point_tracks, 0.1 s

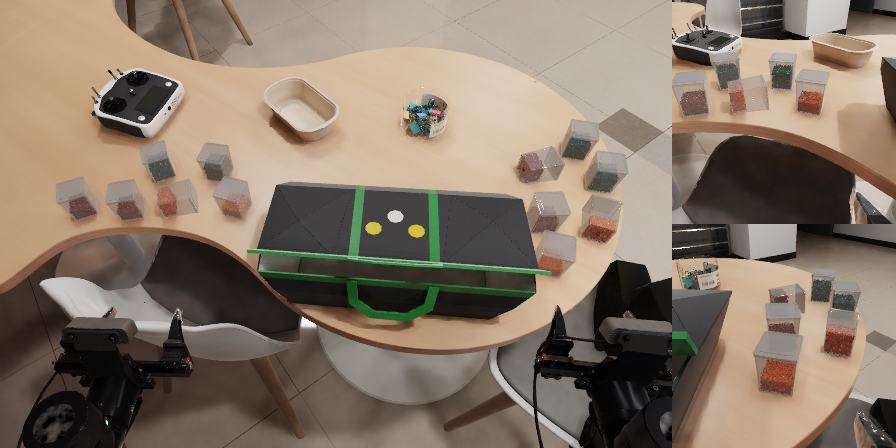R 342 128 597, 12 -71 69, 99 9 -7, 88. L -269 131 629, 3 -71 70, 100 3 -1, 88. Camera 704, -4 -57 -82
0: (623.1, 411.0, 0.514)
1: (552.1, 316.1, 0.601)
2: (636.3, 325.1, 0.593)
10: (111.0, 402.7, 0.545)
11: (182.1, 318.9, 0.629)
12: (105.3, 316.2, 0.629)

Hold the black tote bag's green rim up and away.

10: (108.1, 397.6, 0.539)
11: (180.3, 317.1, 0.625)
12: (111.5, 310.8, 0.626)
